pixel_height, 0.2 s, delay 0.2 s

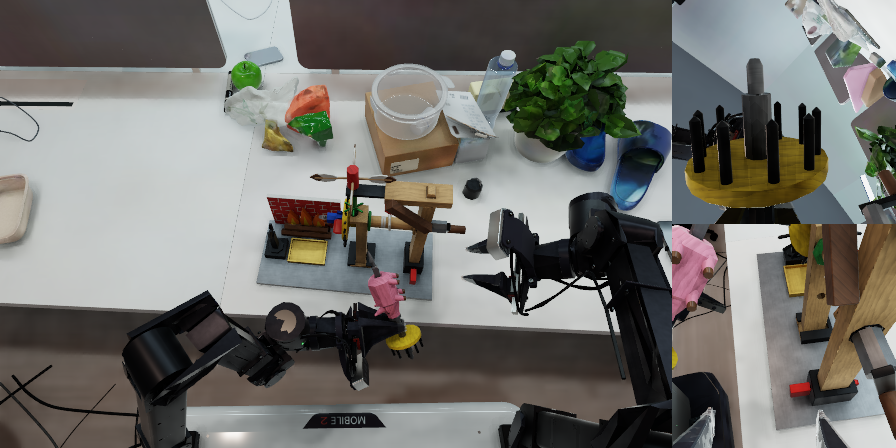R 194 659 283, -82 54 20, 26 3 96, 49. L 72 716 199, 100 -8 5, 2 69 72, 12. Camera 863, -4 88 48, 100 4 0

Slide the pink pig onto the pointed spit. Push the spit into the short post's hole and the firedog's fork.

R476253189522493499498 L380319144473473503488
